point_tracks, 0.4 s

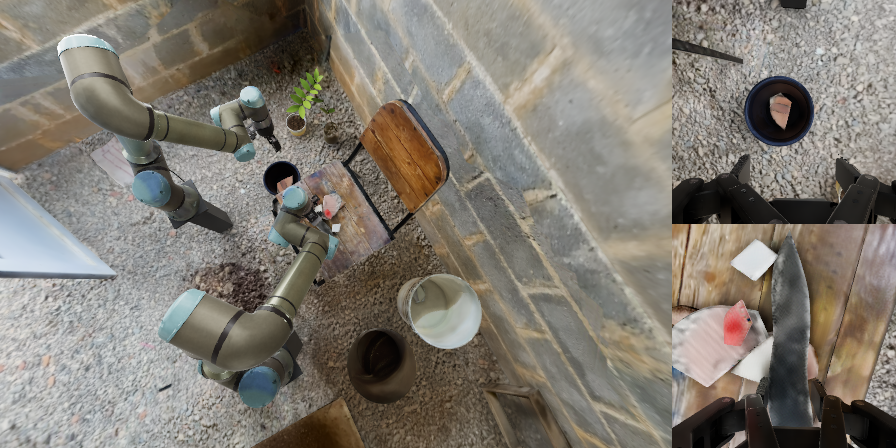R -118 -51 1195, 4 10 99, -72 69 -4, 46. L -291 -366 1296, 2 26 96, -62 -76 22, 86. Camera 1620, -1 -19 -98
0: (303.7, 207.1, 1.075)
1: (313.8, 206.3, 1.196)
2: (302.3, 217.2, 1.193)
10: (265.4, 128.4, 1.180)
11: (265.7, 135.9, 1.307)
12: (278.9, 152.0, 1.284)

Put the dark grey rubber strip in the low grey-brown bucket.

0: (303.4, 206.4, 1.066)
1: (310.1, 209.1, 1.185)
2: (305.4, 213.5, 1.184)
10: (265.4, 128.4, 1.180)
11: (265.6, 135.8, 1.307)
12: (278.9, 152.1, 1.284)
